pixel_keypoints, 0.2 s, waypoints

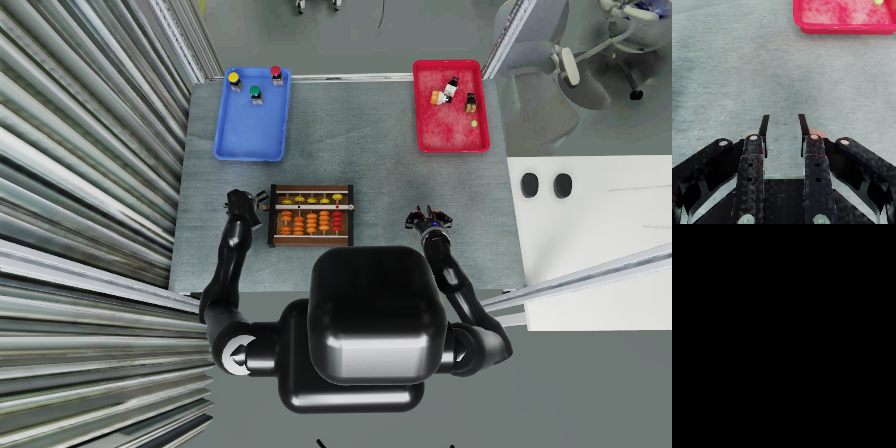R 268 -42 1190, 0 -51 86, 100 -2 -1, 29. L -268 -65 1223, -9 -11 99, -87 50 -2, 17. Camera 1247, -2 -30 -96

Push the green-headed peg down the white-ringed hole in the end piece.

R595510500578480500596479500 L419477499424471499429467498
